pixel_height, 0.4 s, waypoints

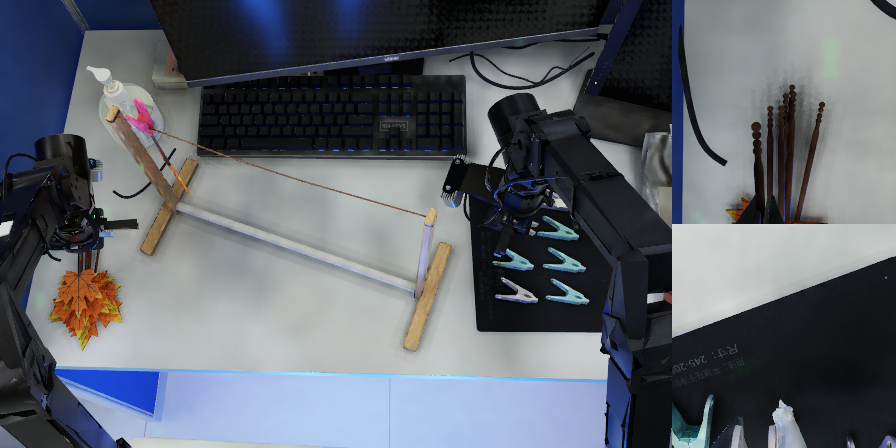R 191 942 389, -3 100 1, 36 0 93, 16. L -444 933 369, -34 93 12, 94 32 12, 2. Camera 987, -6 92 38, 100 6 0

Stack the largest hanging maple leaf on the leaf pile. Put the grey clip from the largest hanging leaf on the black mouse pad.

R511227027497500497484 L081246041495498502498
